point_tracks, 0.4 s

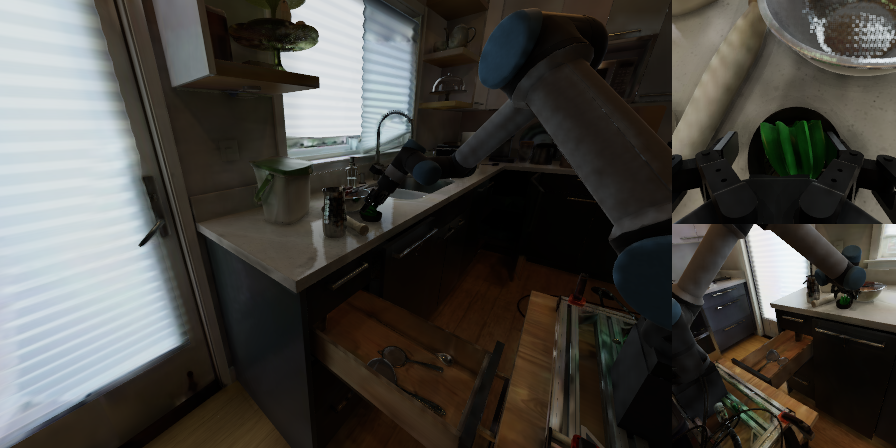R 128 -57 999, -53 74 41, 55 -8 83, 75. Camera 351, -2 -93 -36
0: (386.6, 185.5, 0.949)
1: (362.8, 210.1, 0.959)
2: (373.2, 209.4, 1.038)

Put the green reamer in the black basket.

0: (386.9, 181.0, 0.942)
1: (362.9, 205.9, 0.952)
2: (373.4, 205.5, 1.031)
